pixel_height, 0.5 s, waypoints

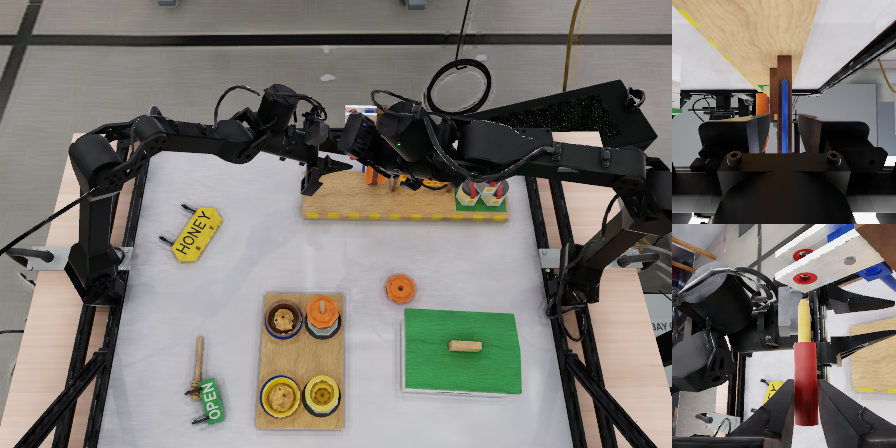R 42 732 481, -60 61 51, 71 70 -1, 12. L 29 887 561, 91 42 -1, 1 0 100, 29. Camera 1000, 1 90 43, 100 -1 0

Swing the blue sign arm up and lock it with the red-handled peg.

R356150271500500501488 L363163099501500500499
